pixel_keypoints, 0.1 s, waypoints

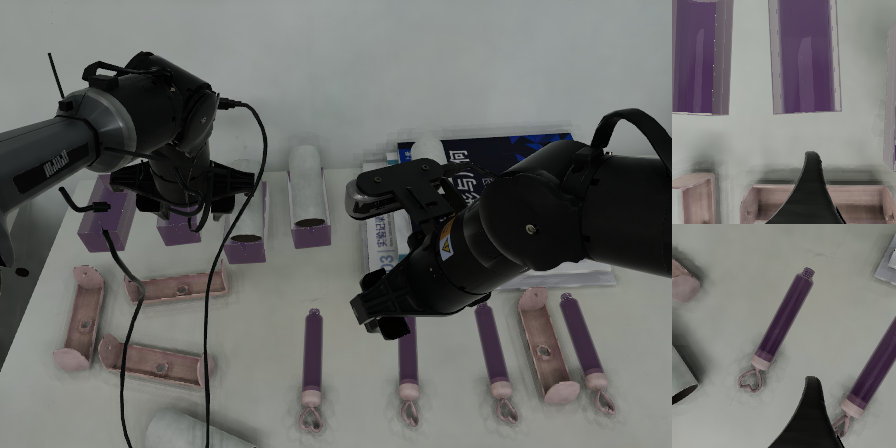R 58 73 517, -30 40 87, 87 -26 42, 58. L -169 -19 658, -15 37 92, 99 3 15, 49. Camera 565, -4 -67 -74

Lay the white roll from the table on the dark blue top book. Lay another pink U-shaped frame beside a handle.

R576584501482680490551617505 L299421489353500488287499489
